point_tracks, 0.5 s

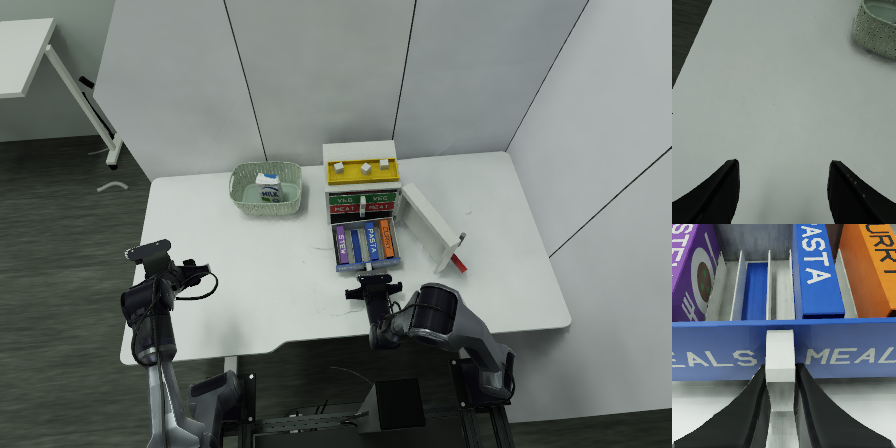R 91 132 1068, -11 -58 81, 99 -12 5, 12. L -344 105 846, -17 -9 98, 95 -28 13, 50. Camera 1038, -2 -48 -88
0: (377.1, 304.2, 0.971)
1: (363.0, 272.5, 1.067)
2: (374.4, 271.0, 1.069)
10: (164.5, 285.6, 0.728)
11: (195.2, 267.2, 0.850)
12: (163.2, 276.7, 0.841)

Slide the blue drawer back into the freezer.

0: (376.2, 297.8, 0.980)
1: (364.4, 266.8, 1.077)
2: (371.5, 265.8, 1.078)
10: (164.5, 285.7, 0.728)
11: (195.3, 267.2, 0.850)
12: (163.1, 276.8, 0.841)
